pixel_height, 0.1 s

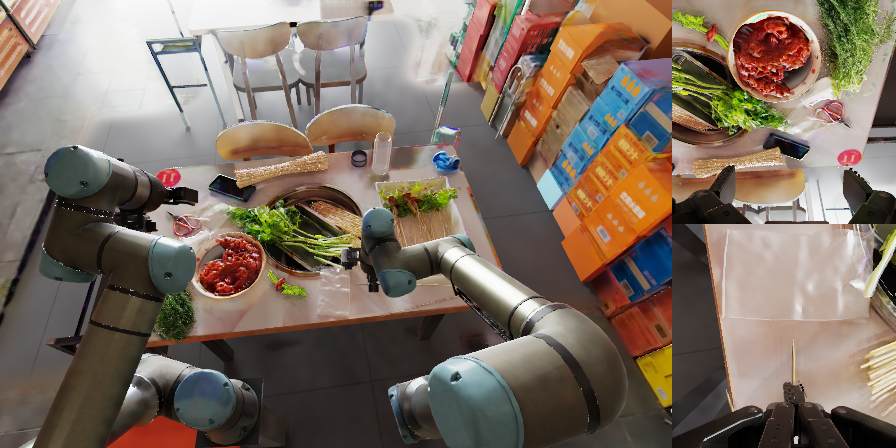R 80 988 461, 0 100 -1, 3 1 100, 2. L -384 640 504, -3 87 50, -100 -1 -4, 88. Camera 1067, -2 83 56, 100 3 0

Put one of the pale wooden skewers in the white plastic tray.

R372279109500500500498
